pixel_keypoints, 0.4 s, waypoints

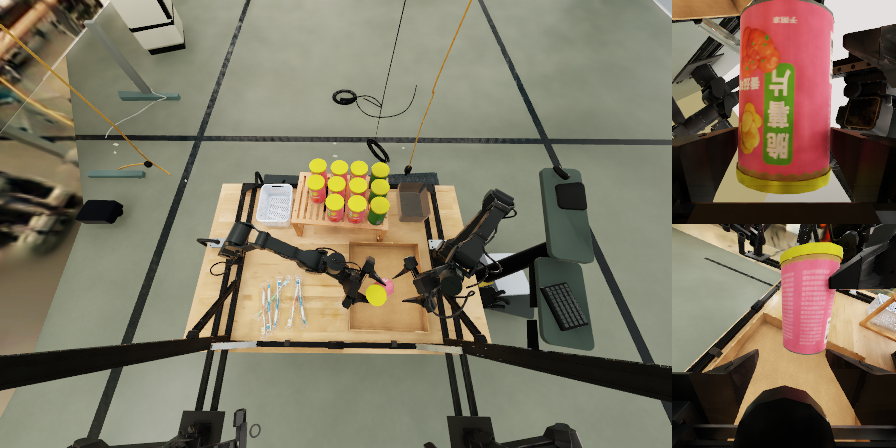R 228 229 802, -79 42 45, -37 -91 21, 79. L 140 230 761, 88 47 -6, 45 -87 -20, 69. Camera 1014, -1 -41 -91

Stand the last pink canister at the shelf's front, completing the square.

R599579496572619494559574498 L508577492546586497535615490
